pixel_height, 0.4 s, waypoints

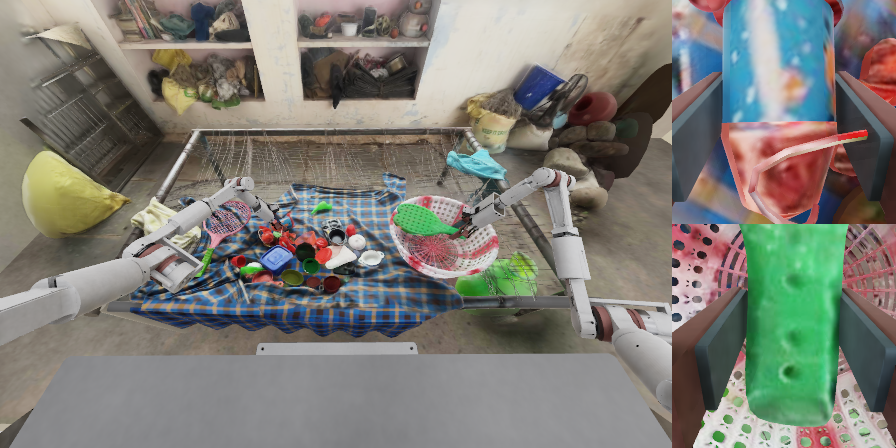R 437 691 498, -30 94 13, 41 1 91, 41. L -249 832 646, 36 91 18, 45 -1 -89, 48. Base. Camera 840, 0 79 61, 100 0 0

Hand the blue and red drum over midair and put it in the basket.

R458241082499494502459 L282224009500500500456 B500500499
